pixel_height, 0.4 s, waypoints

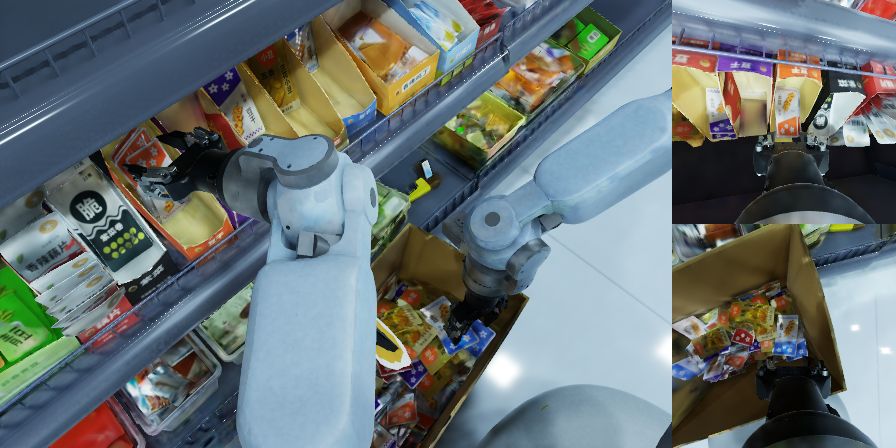R 231 884 333, 7 99 -9, 86 -1 51, 66. L -241 529 437, -78 37 50, -55 -4 -83, 57. Camera 1179, 0 85 53, 100 0 0

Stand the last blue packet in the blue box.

R465338289498511496501 L145154649499501499494
